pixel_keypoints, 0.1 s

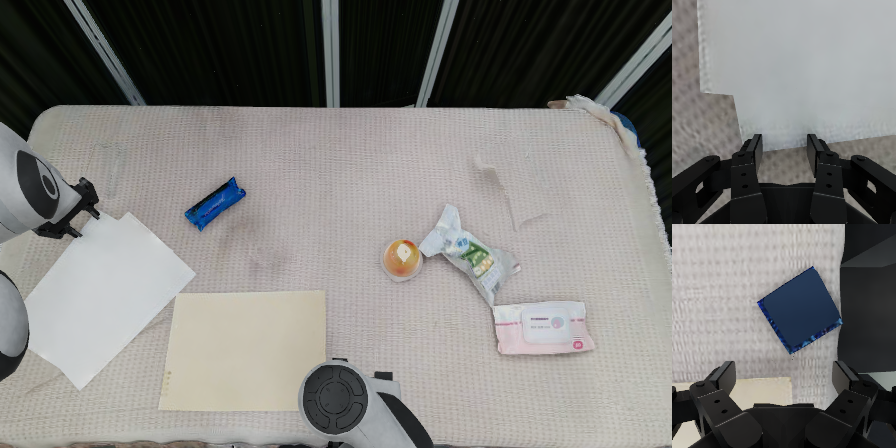R 4 312 765, 2 40 92, -5 92 -40, 85. L -525 -3 926, 0 39 92, -57 75 -33, 40. Camera 870, 0 -38 -92

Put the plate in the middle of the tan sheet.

R514779489504728491519830492 L220463512242515512261486510
